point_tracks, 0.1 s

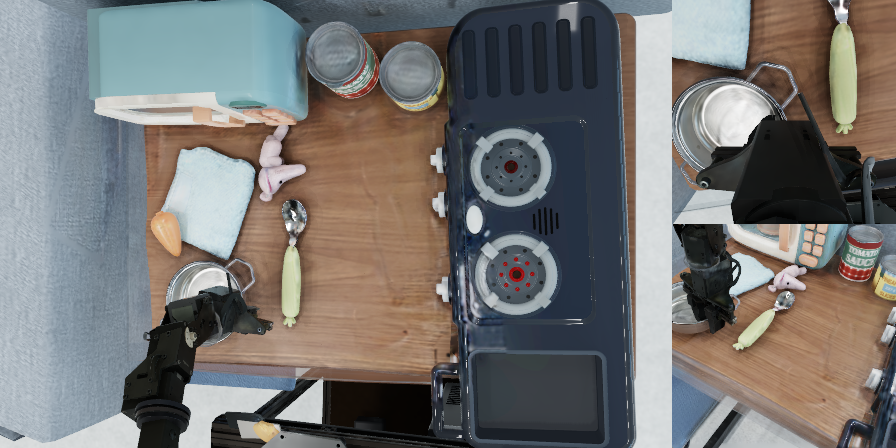R -114 106 782, 25 -3 97, 95 20 -24, 16. Camera 750, -26 1 -97
0: (193.5, 331.7, 0.666)
1: (226.4, 309.2, 0.787)
2: (254.2, 316.3, 0.778)

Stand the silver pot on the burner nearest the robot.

0: (195.8, 330.8, 0.667)
1: (234.9, 310.4, 0.785)
2: (250.2, 314.5, 0.780)
